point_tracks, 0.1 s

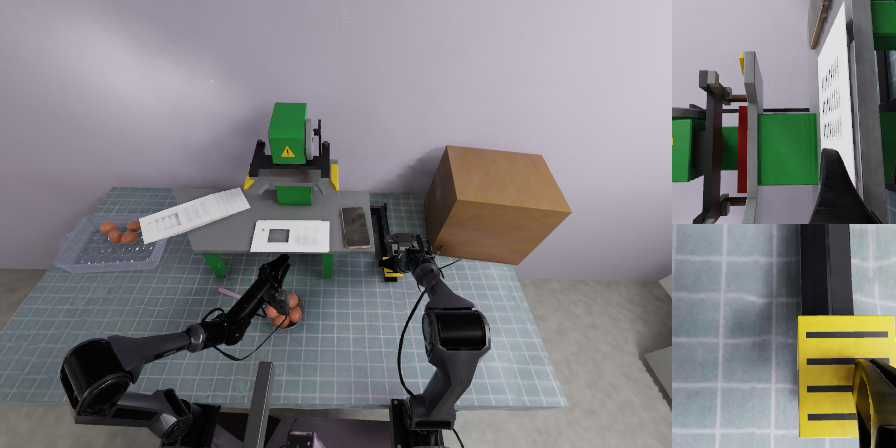R 199 135 938, -3 19 98, 100 1 3, 0. L -142 108 789, 51 -65 56, -4 63 77, 33. Camera 893, 3 -63 -78
0: (406.1, 262.4, 0.820)
1: (393.1, 264.6, 0.938)
2: (399.0, 264.6, 0.938)
10: (256.2, 297.0, 0.722)
11: (286.0, 267.6, 0.810)
12: (284.1, 257.6, 0.769)

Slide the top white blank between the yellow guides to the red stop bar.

0: (406.1, 262.4, 0.820)
1: (393.1, 264.6, 0.938)
2: (399.1, 264.6, 0.938)
10: (255.1, 298.5, 0.718)
11: (285.0, 268.4, 0.805)
12: (282.8, 258.5, 0.763)
